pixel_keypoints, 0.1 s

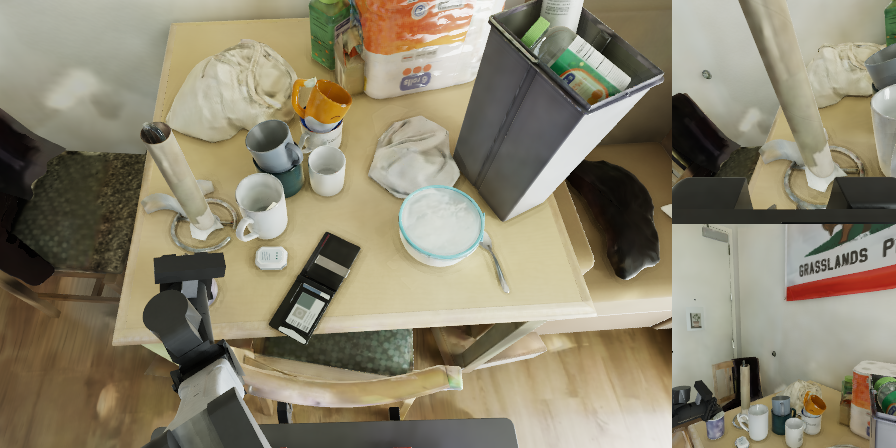R -268 63 738, -31 -75 59, 91 -5 41, 17. Camera 788, 0 -48 -88

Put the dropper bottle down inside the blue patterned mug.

R352647502333556502358554504
